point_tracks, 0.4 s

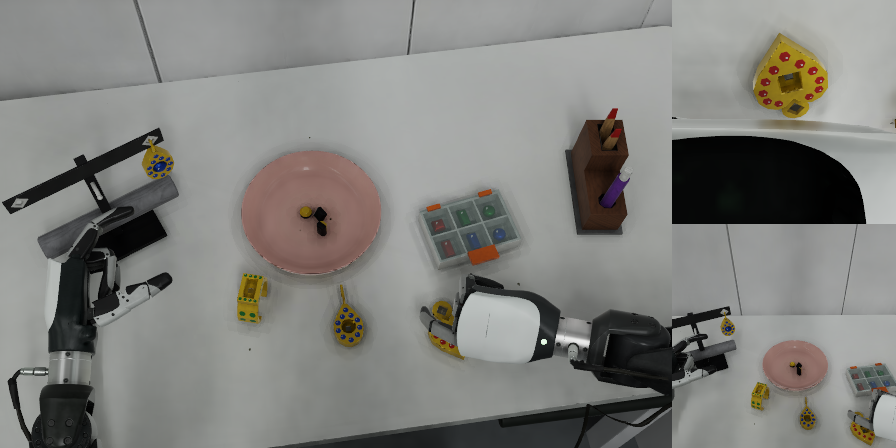R 167 115 1114, -19 5 98, -98 9 -20, 84, tips -64 100 176, -57 206 164, -41 122 106, -58 127 97, -85 124 93. L -234 29 1015, 87 -48 12, -50 -85 20, 84, tips -4 100 189, -5 205 180, 5 124 115, 23 129 113, 45 130 116. Camera 1093, 0 -46 -89
0: (495.7, 315.5, 0.996)
1: (498.1, 306.4, 1.124)
2: (424.4, 314.8, 1.104)
3: (-0.064, 0.100, 0.176)
4: (-0.057, 0.206, 0.164)
5: (-0.041, 0.122, 0.106)
6: (-0.058, 0.127, 0.097)
7: (-0.085, 0.124, 0.093)
10: (53.9, 296.6, 1.000)
11: (124.6, 212.0, 1.025)
12: (163.2, 284.6, 1.005)
13: (-0.004, 0.100, 0.189)
14: (-0.005, 0.205, 0.180)
15: (0.005, 0.124, 0.115)
16: (0.023, 0.129, 0.113)
17: (0.045, 0.130, 0.116)

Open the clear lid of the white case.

0: (511.7, 308.9, 0.997)
1: (503.9, 308.5, 1.125)
2: (436.1, 295.5, 1.101)
3: (-0.064, 0.101, 0.176)
4: (-0.057, 0.205, 0.164)
10: (53.8, 296.5, 1.000)
11: (123.6, 210.0, 1.026)
12: (164.1, 286.6, 1.004)
